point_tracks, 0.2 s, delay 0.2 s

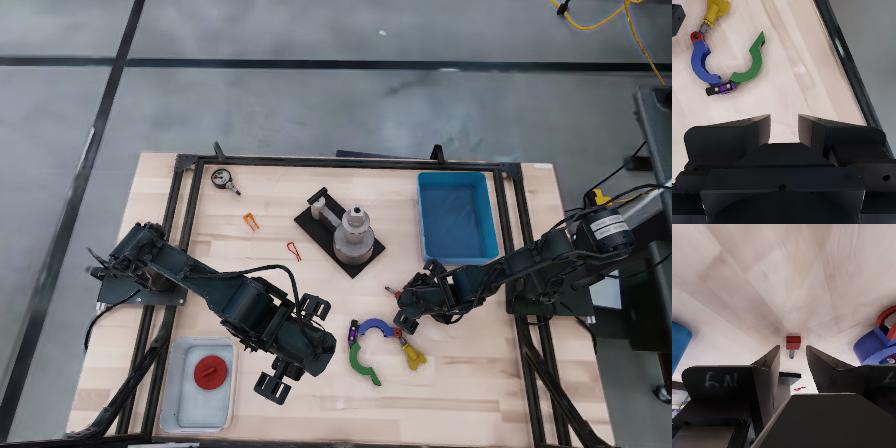R 166 175 1028, -43 12 90, -54 77 -35, 28. L -47 246 753, 31 55 78, -43 81 -40, 22. Camera 1031, 1 -42 -91
0: (433.3, 296.0, 0.921)
1: (407.3, 286.2, 1.037)
2: (398.0, 302.1, 1.020)
10: (283.4, 336.9, 0.660)
11: (305.0, 369.7, 0.745)
12: (315.5, 348.2, 0.762)

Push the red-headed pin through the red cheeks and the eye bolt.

0: (432.2, 296.6, 0.928)
1: (406.2, 286.9, 1.044)
2: (397.2, 302.9, 1.027)
10: (283.4, 337.1, 0.660)
11: (304.9, 369.8, 0.745)
12: (315.5, 348.2, 0.762)
